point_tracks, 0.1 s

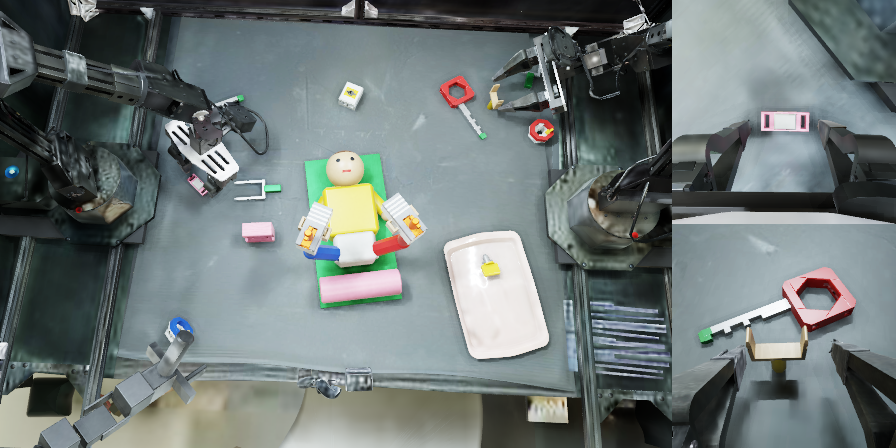R 328 -260 978, -87 22 44, -11 -96 27, 57. L -262 -84 952, -18 44 88, -72 -67 18, 65. Camera 909, 1 -28 -96
0: (566.2, 71.3, 0.925)
1: (505.0, 110.1, 0.968)
2: (497.4, 75.9, 0.988)
10: (196.4, 144.4, 0.847)
11: (185.8, 166.5, 0.960)
12: (215.4, 195.1, 0.944)

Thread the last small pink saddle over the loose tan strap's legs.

0: (564.0, 74.2, 0.926)
1: (503.4, 113.5, 0.968)
2: (495.4, 79.7, 0.989)
10: (192.4, 147.2, 0.853)
11: (179.9, 168.3, 0.965)
12: (209.2, 197.6, 0.951)
